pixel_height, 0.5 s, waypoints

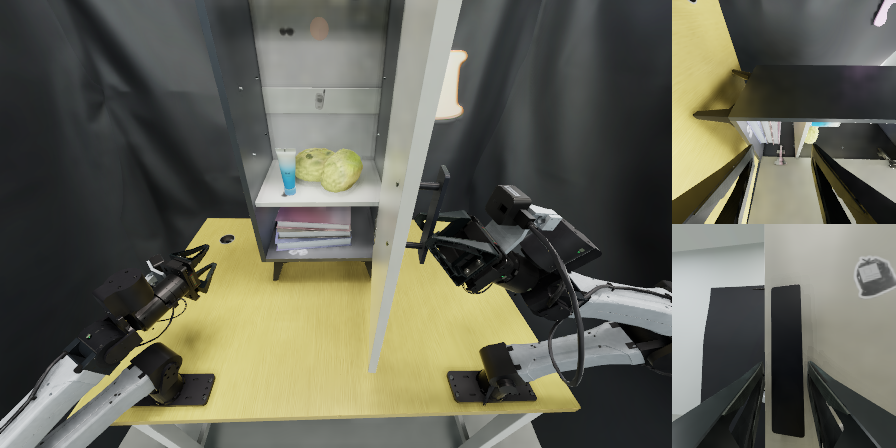R 128 216 262, -86 -50 -4, -4 0 100, 47. L -323 464 453, 35 3 94, -1 -100 4, 60. Camera 723, 0 61 79, 100 0 0

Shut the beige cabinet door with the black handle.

R431231507500500500499 L210259252499502502499
